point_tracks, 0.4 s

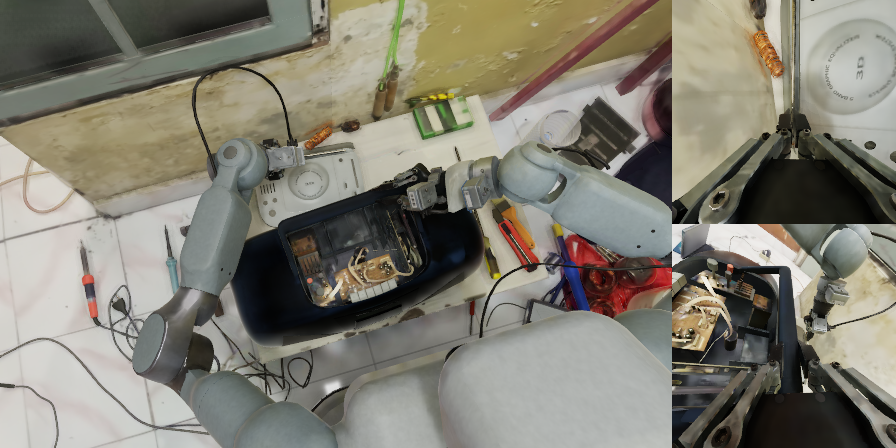R 78 -58 996, -83 9 55, -29 -91 -29, 20. L -127 -162 1218, 17 -17 97, 15 98 15, 3. Camera 1192, 0 -25 -97
0: (431.2, 187.2, 0.930)
1: (377.7, 204.2, 1.002)
2: (372.3, 185.5, 0.990)
10: (269.4, 160.2, 1.101)
11: (285.0, 162.5, 1.219)
12: (283.5, 153.0, 1.216)

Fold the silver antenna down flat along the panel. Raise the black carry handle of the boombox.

0: (441.4, 205.3, 0.904)
1: (381.2, 205.7, 0.965)
2: (379.4, 197.2, 0.954)
10: (269.5, 162.6, 1.112)
11: (285.2, 164.6, 1.229)
12: (283.6, 155.5, 1.226)
